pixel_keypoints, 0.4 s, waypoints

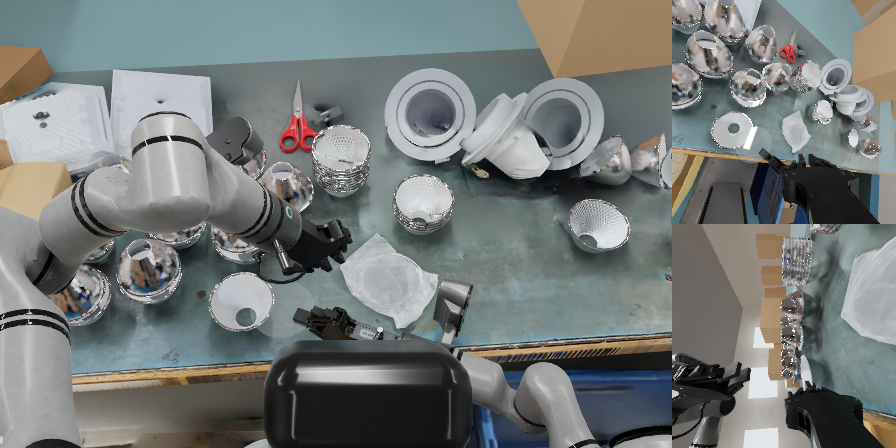R -46 127 883, -92 -29 25, 5 57 82, 2. L -7 43 803, 40 28 87, 83 -51 -21, 14. Camera 879, 0 -55 -84

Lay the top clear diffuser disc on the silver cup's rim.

R547684499463636501465644497 L449513500504543501484561499
